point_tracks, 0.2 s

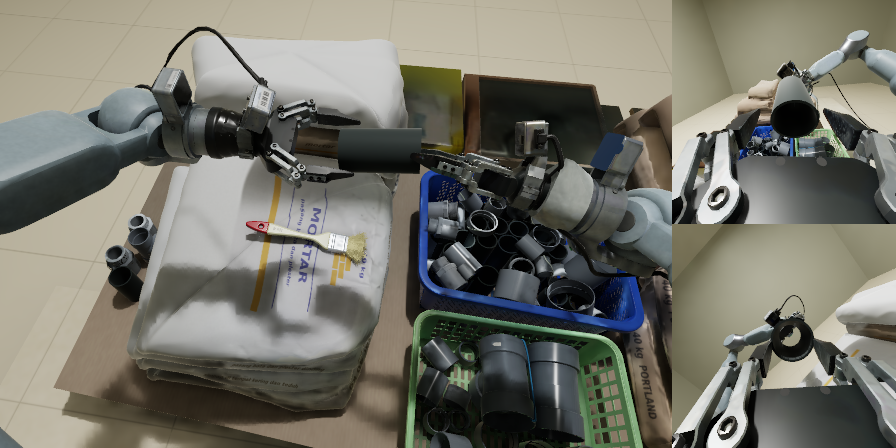R 107 -90 523, -95 -31 10, 19 -28 94, 56. L 23 -102 535, 99 11 -4, -12 88 -46, 86. Camera 1036, 0 -54 -84
0: (509.8, 182.8, 0.511)
1: (418.7, 158.7, 0.487)
2: (418.5, 151.6, 0.559)
10: (264.2, 138.1, 0.540)
11: (349.1, 180.3, 0.510)
12: (357.0, 117.3, 0.560)

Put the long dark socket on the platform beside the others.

0: (509.8, 182.8, 0.511)
1: (418.6, 156.5, 0.507)
2: (418.5, 153.4, 0.539)
10: (268.1, 142.0, 0.542)
11: (352.8, 184.4, 0.511)
12: (360.6, 121.5, 0.562)
